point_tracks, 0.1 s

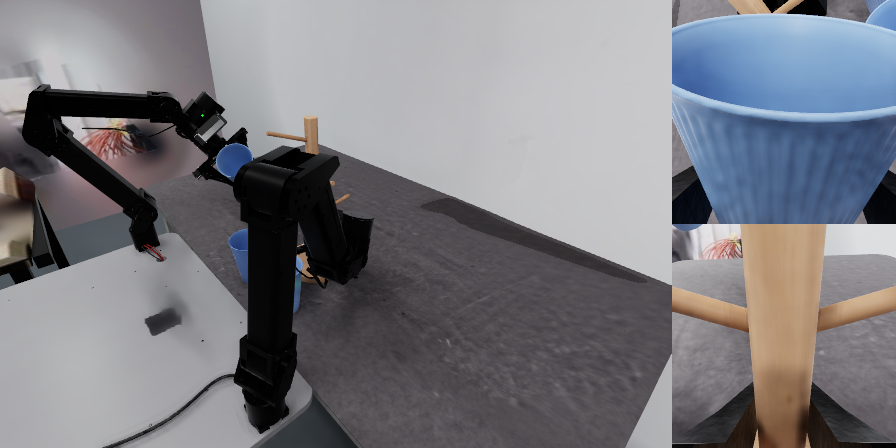R -52 18 865, -47 -29 84, 88 -25 41, 24. L -230 -126 896, 74 67 0, -65 72 -22, 70. Camera 554, 0 -86 -52
0: (337.8, 248.6, 0.765)
1: (305.8, 233.9, 0.856)
2: (322.3, 229.1, 0.874)
10: (207.5, 140.9, 0.895)
11: (230.4, 186.0, 0.886)
12: (256.1, 161.0, 0.906)

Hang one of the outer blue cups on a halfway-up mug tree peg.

0: (337.8, 248.6, 0.765)
1: (310.4, 232.5, 0.861)
2: (317.9, 230.4, 0.869)
10: (211.6, 130.5, 0.884)
11: (242.1, 173.4, 0.898)
12: (261.2, 149.3, 0.906)
